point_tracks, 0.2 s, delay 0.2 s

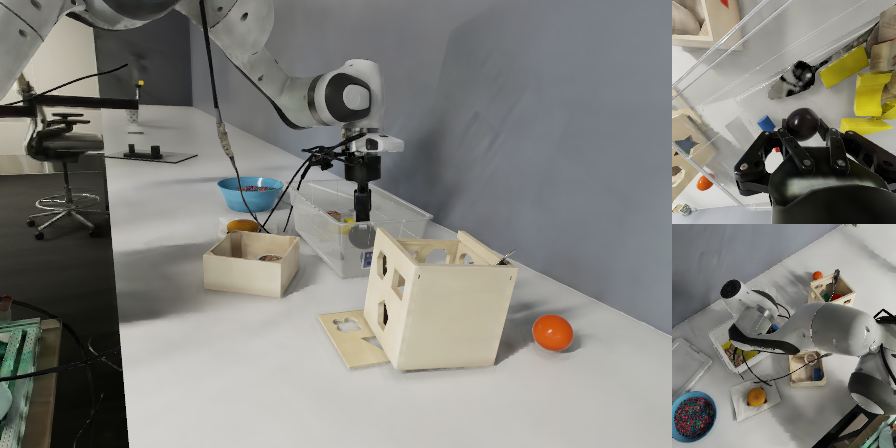R 57 23 964, 2 99 15, 7 -15 99, 56. Camera 356, 5 -95 -31
0: (362.6, 177.5, 0.946)
1: (363.1, 238.3, 0.927)
2: (363.5, 231.9, 1.002)

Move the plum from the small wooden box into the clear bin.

0: (364.6, 179.8, 0.950)
1: (366.0, 238.6, 0.950)
2: (365.9, 235.6, 0.985)
